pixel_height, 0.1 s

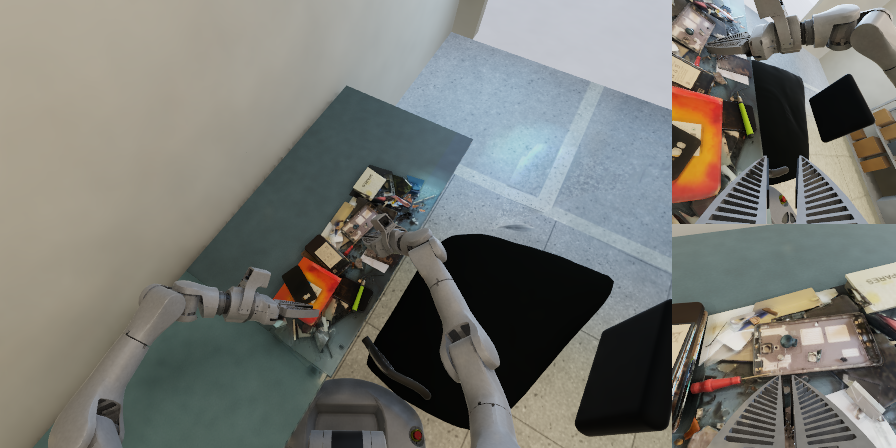R 88 1261 662, -41 78 47, 75 0 66, 8. L -84 1094 353, 83 55 10, 51 -67 -54, 31. Camera 1279, -1 87 50, 100 1 0

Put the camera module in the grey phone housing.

R367238021500500500498 L311311185500500500501
